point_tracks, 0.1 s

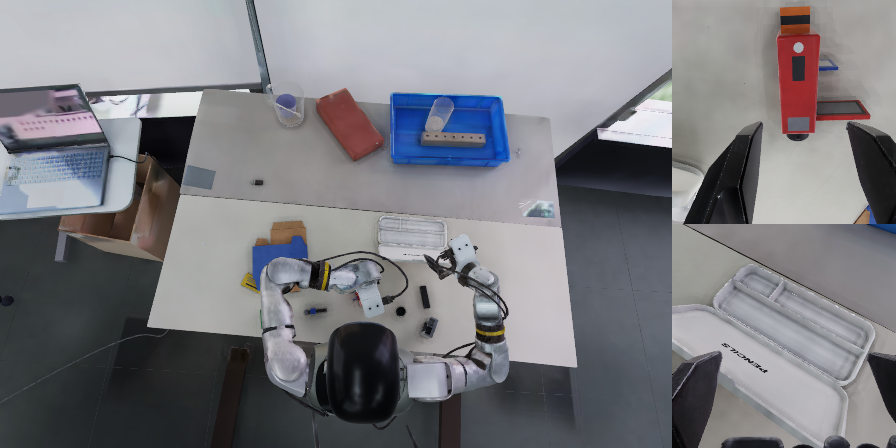R 275 69 993, -38 -42 83, 88 -45 18, 81. L 64 169 1003, -1 33 94, -94 32 -12, 45. Camera 1084, 1 -32 -95
0: (470.9, 274.1, 0.894)
1: (424.2, 259.1, 0.984)
2: (455.8, 241.4, 1.002)
10: (363.3, 278.7, 0.890)
11: (348.4, 291.5, 0.999)
12: (371.2, 283.3, 1.007)

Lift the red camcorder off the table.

0: (463.0, 279.8, 0.891)
1: (418.6, 262.3, 0.982)
2: (447.2, 243.3, 0.990)
10: (364.0, 281.0, 0.919)
11: (349.4, 293.0, 1.029)
12: (371.0, 284.5, 1.037)
